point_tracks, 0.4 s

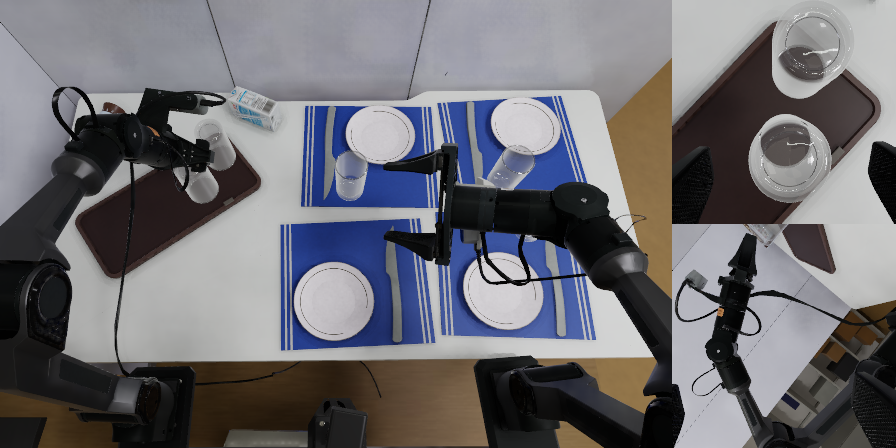R 81 -30 615, -93 -10 34, 2 94 34, 93. L -279 -125 806, 7 -4 100, 99 15 -6, 86. Camera 863, 0 -36 -93
0: (485.6, 209.8, 0.574)
1: (395.3, 161.6, 0.596)
2: (393.6, 240.1, 0.634)
10: (149.3, 145.5, 0.686)
11: (210.0, 158.9, 0.803)
12: (153.7, 150.4, 0.809)

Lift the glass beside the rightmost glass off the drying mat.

0: (488.5, 212.8, 0.570)
1: (398.0, 163.5, 0.593)
2: (395.0, 243.1, 0.628)
10: (149.1, 145.1, 0.684)
11: (209.6, 158.0, 0.800)
12: (154.1, 149.5, 0.807)
